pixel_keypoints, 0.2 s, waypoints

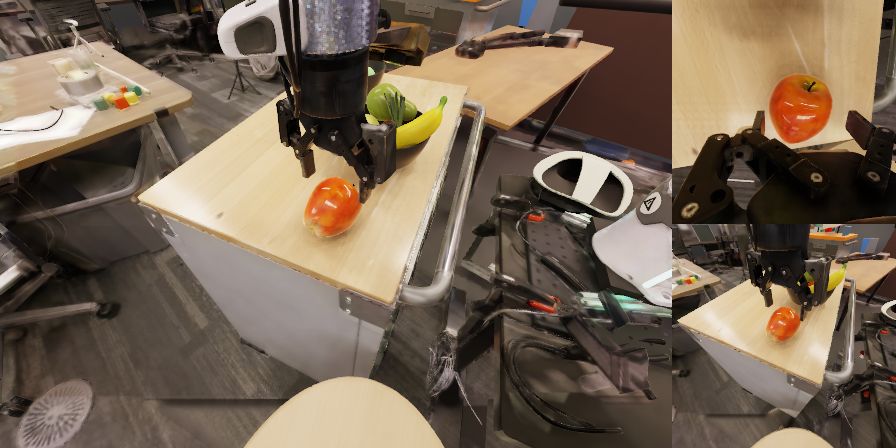R -1 -49 365, 3 66 75, 82 41 -40, 87. Camera 310, -1 -67 -75

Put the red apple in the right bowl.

R496362592471456562527499575
